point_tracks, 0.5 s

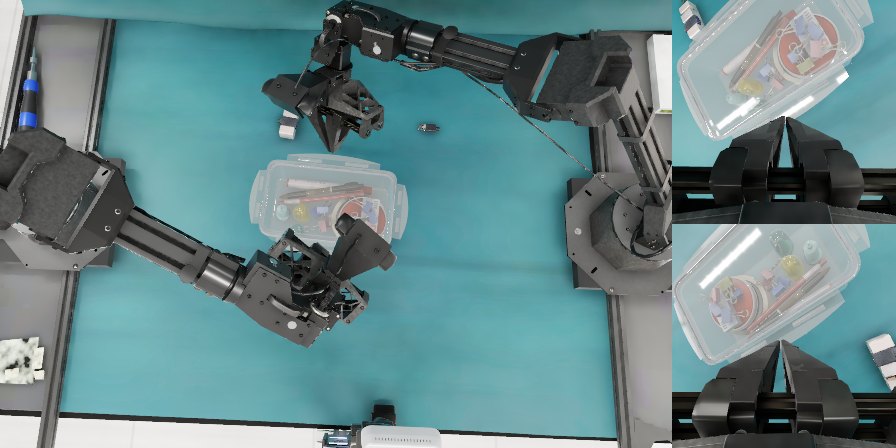R -6 -124 928, -7 74 67, -75 -48 45, 0. L -20 49 886, 6 -33 94, 75 64 18, 0. Camera 969, 0 -24 -97
0: (337.7, 77.3, 0.848)
1: (337.1, 148.7, 0.923)
2: (327.7, 143.4, 0.932)
10: (315.0, 291.3, 0.773)
11: (327.7, 260.3, 0.888)
12: (317.8, 252.0, 0.884)

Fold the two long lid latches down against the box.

0: (338.3, 92.5, 0.880)
1: (338.3, 160.5, 0.955)
2: (329.1, 155.3, 0.964)
10: (315.0, 289.5, 0.807)
11: (326.8, 259.7, 0.921)
12: (317.2, 251.7, 0.918)
